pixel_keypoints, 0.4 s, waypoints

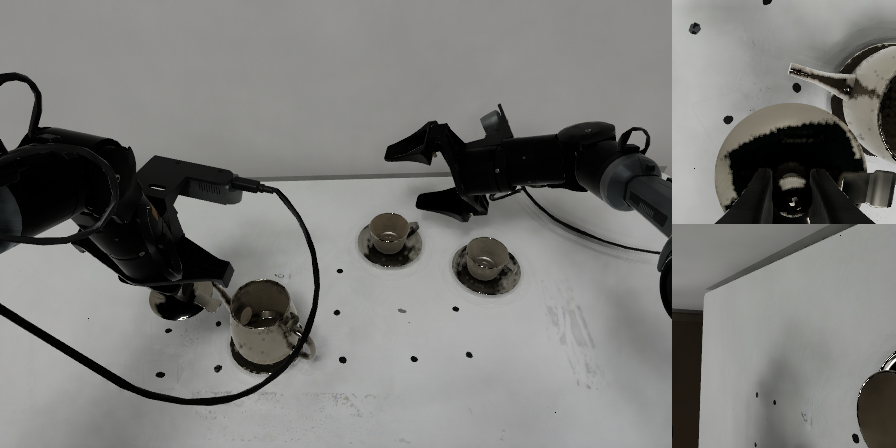R 99 -61 743, -83 4 55, 48 54 69, 100. L -174 66 613, 8 50 86, 96 21 -21, 16. Camera 620, -2 -69 -72

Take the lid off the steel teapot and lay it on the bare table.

R664417500 L292603609339662596324658589
